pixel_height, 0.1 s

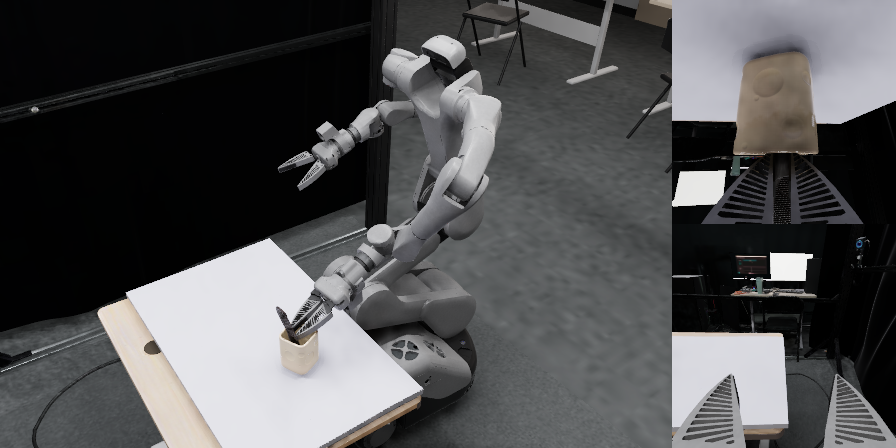R -147 1065 1822, -79 35 -50, -53 -1 85, 119. L -102 1164 1213, -69 40 -60, 65 -1 -76, 18. Base. Camera 1309, 0 56 83, 100 0 0

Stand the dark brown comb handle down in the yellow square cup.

R291178244 L296332145499500500512 B500500500
